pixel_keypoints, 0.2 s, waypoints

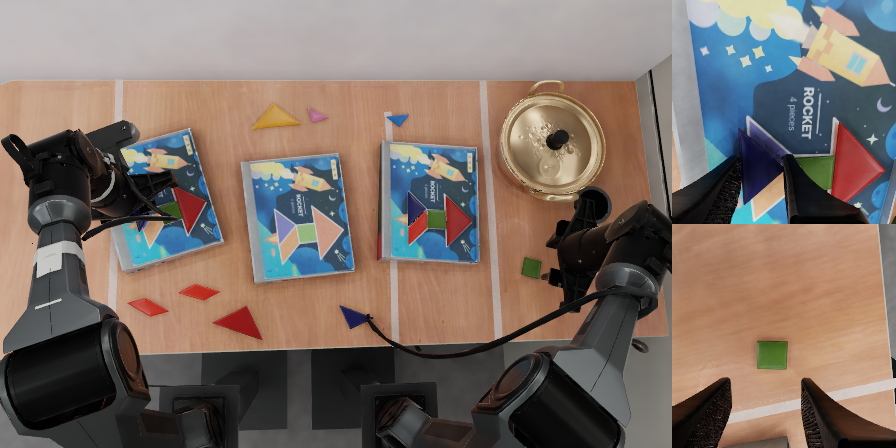R 327 56 804, -8 20 98, -23 95 -22, 44. L -296 -22 810, 4 21 98, 93 -36 4, 28. Camera 853, 7 -19 -98

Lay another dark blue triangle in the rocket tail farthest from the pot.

R761537500719524501713589499 L270445499319469499294483500
